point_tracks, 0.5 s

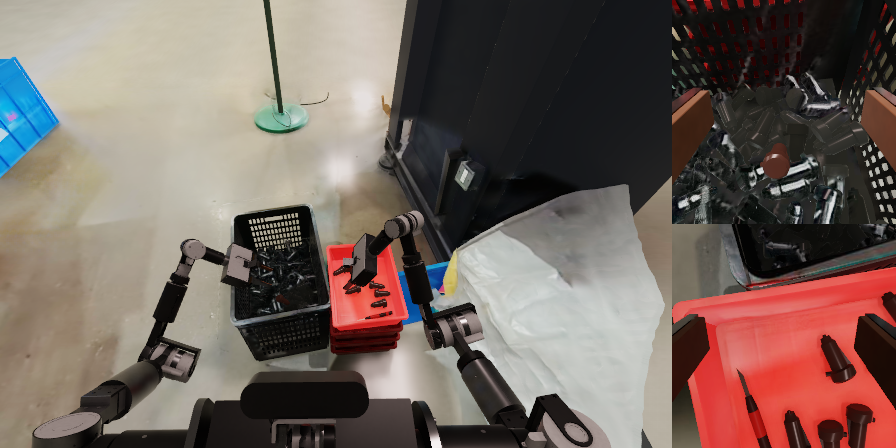R 37 182 1143, -42 58 70, 8 -74 66, 62. L -246 193 1242, 77 40 50, 5 74 -67, 62. Camera 1415, 0 -67 -75
0: (364.3, 260.2, 1.059)
1: (346.5, 289.0, 1.116)
2: (347.9, 268.2, 1.170)
10: (238.5, 265.7, 1.182)
11: (267.5, 286.8, 1.215)
12: (269.5, 267.6, 1.270)

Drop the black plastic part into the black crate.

done
